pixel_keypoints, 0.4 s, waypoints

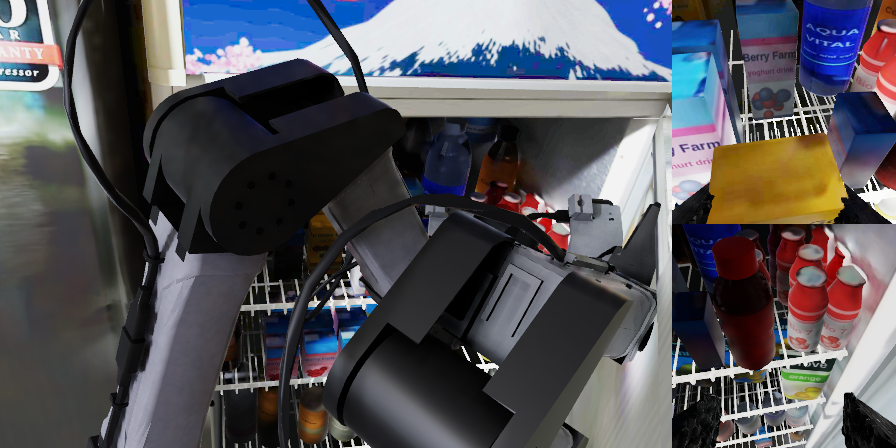R 252 59 697, -3 -13 99, 100 8 4, 59. L 112 46 744, -4 -22 97, 100 8 6, 44. Camera 529, 8 -83 -55

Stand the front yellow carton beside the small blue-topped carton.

R758613500676570500745579500 L610593511612549508568543510
